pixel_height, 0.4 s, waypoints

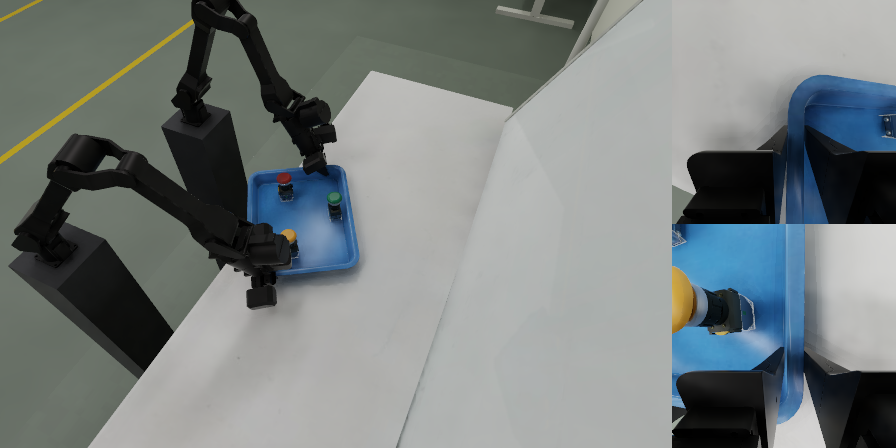R -144 845 511, 30 91 28, 11 25 -96, 14. L -30 845 848, 47 86 -18, 12 -27 -96, 14. Camera 874, 0 79 61, 100 0 0

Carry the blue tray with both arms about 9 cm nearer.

R274273027500500499486 L325172024500500500486
